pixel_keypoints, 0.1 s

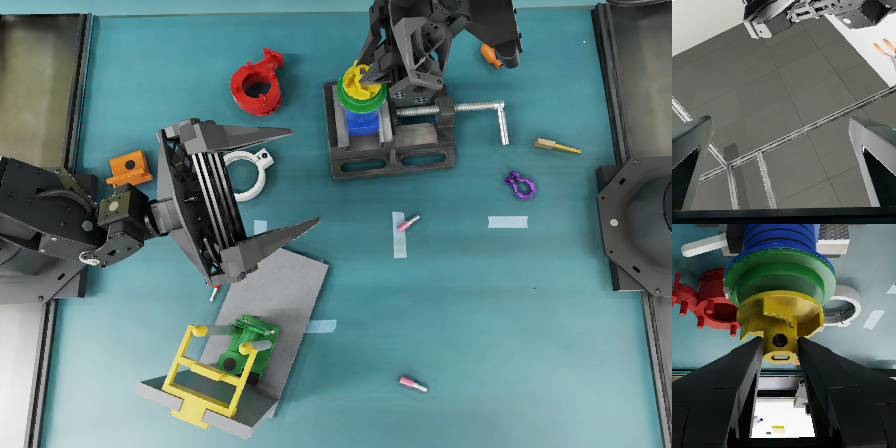R 39 -192 568, -49 24 84, 9 97 -23, 18. L -37 -40 406, 94 -25 -22, -28 -95 -11, 77. Camera 673, -2 -23 -97

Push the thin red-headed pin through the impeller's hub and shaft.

R593186513531263510533290514 L325488492425357489459518510
